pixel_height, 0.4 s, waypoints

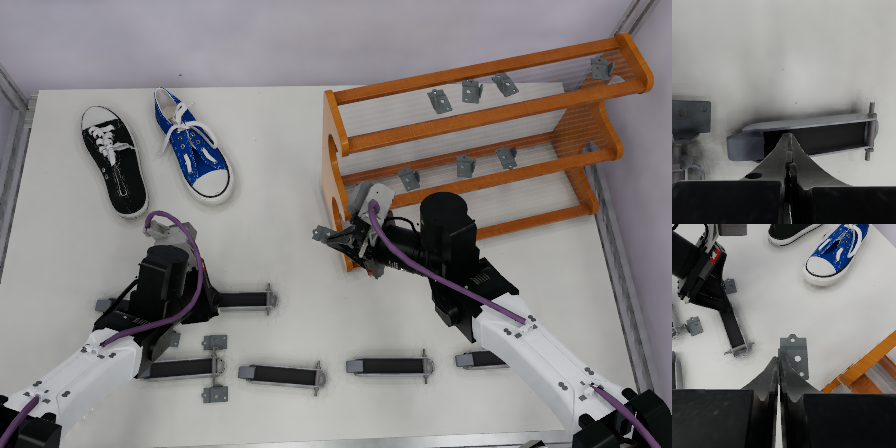R 25 800 339, -89 27 37, 38 -1 92, 2. L -171 970 307, 26 74 62, 93 -36 3, 0. Camera 1003, 3 91 42, 100 -4 0

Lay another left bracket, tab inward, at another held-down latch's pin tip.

R282266094499474501498 L214300025496500502500
